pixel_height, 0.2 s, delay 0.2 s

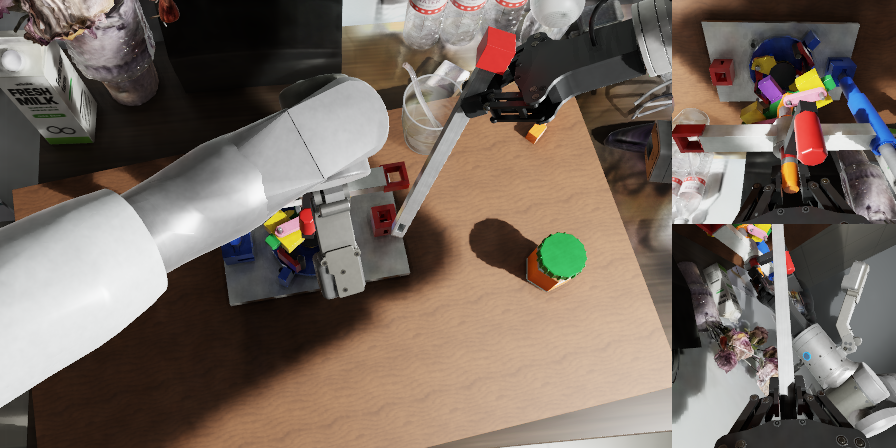R 121 563 305, -84 54 -3, -18 -33 -93, 14. L -31 749 311, -9 96 26, -97 -2 -26, 16. Camera 1042, 0 95 32, 100 0 0

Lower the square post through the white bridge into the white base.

R433061506534462484486 L308174293500500500489
